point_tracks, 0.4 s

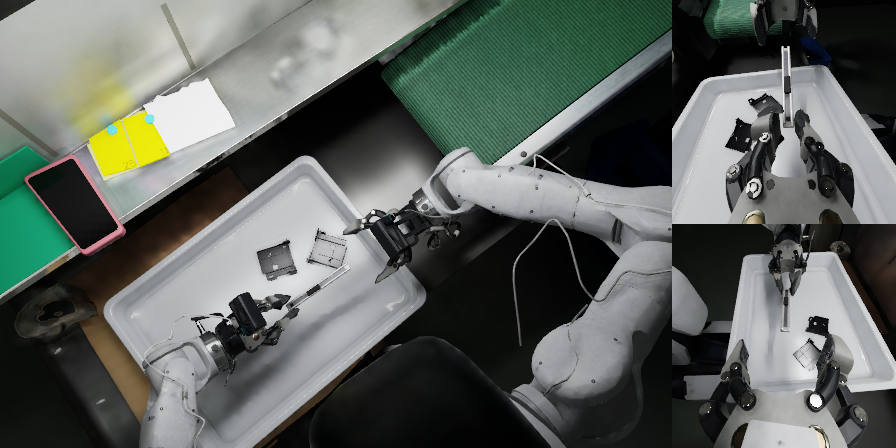R 45 65 1136, -77 59 25, -56 -81 18, 101. L -88 157 1157, 82 -46 34, 54 82 -19, 16. Camera 1305, 0 -23 -97
0: (411.0, 220.8, 1.106)
1: (378.2, 285.2, 1.125)
2: (341.7, 232.2, 1.147)
10: (234.8, 339.3, 1.116)
11: (294.8, 314.1, 1.154)
12: (285.0, 298.4, 1.160)

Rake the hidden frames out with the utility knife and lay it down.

0: (411.1, 221.2, 1.106)
1: (378.5, 285.8, 1.125)
2: (341.8, 232.7, 1.148)
10: (233.5, 339.2, 1.116)
11: (291.2, 310.3, 1.155)
12: (285.6, 301.5, 1.159)
